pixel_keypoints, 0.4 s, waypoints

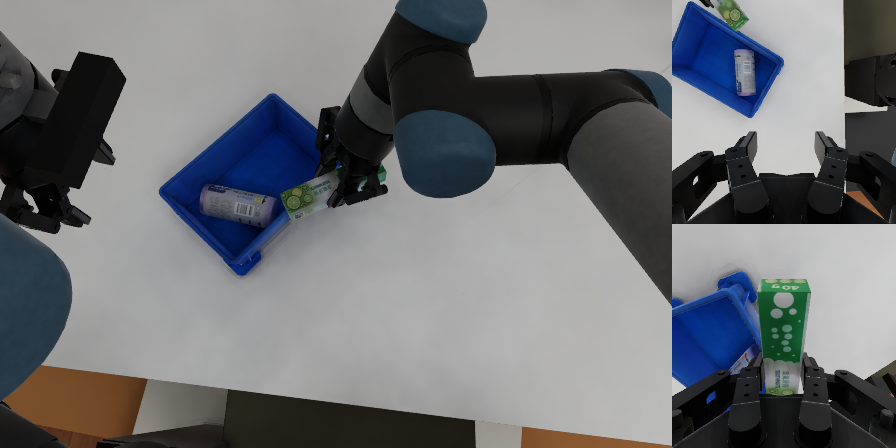R -6 -52 681, -36 48 80, 45 84 -30, 32. L -239 -38 492, 0 33 94, -22 92 -32, 56. Camera 758, 0 -33 -94

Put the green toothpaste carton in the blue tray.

R459310536430360537430399541 L178343500237497498269386501
